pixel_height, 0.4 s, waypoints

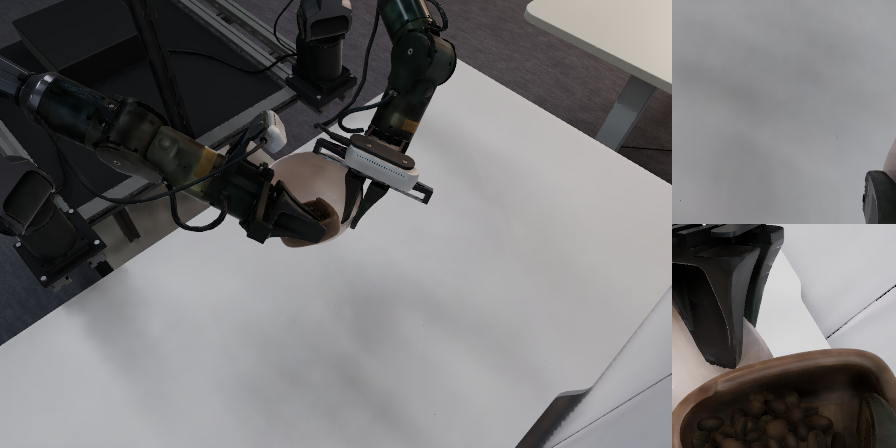R -28 504 349, 84 52 -16, 14 -50 -85, 12. L 22 567 410, -38 77 -52, -90 -18 39, 6. Camera 804, 0 82 57, 100 0 0

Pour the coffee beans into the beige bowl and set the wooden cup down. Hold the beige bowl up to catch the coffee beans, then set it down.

R308206313478486492488 L351217238500501500494
